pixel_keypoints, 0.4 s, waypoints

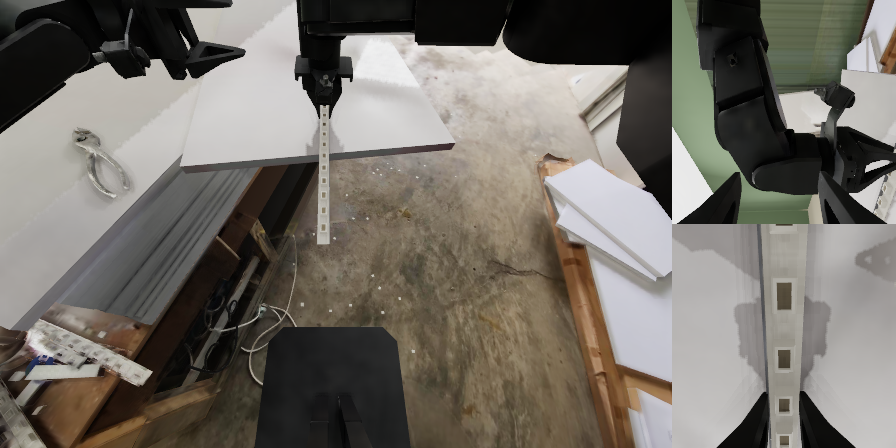R -25 -240 458, -4 50 87, -100 1 -5, 18. L -140 -255 280, 100 2 4, -5 49 87, 47. Base. Camera 513, 3 -50 -87

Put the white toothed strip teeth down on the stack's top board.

R488230495493334494484333496 L300203500404258506382153492 B500500500
